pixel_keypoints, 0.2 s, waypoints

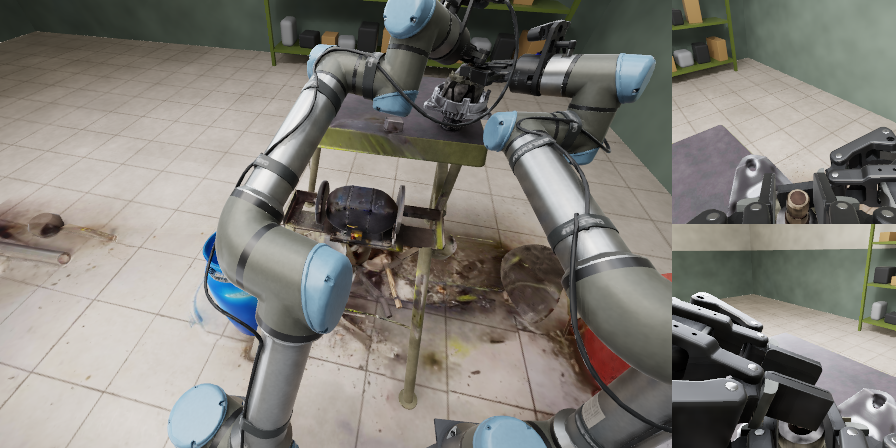R 323 -374 711, -62 -42 66, 78 -45 44, 31. L 323 -391 693, 69 -16 70, 65 57 -51, 28. Camera 1331, 2 -68 -73

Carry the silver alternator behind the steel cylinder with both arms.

R683277500630272509634269491 L614234503644259506629251501
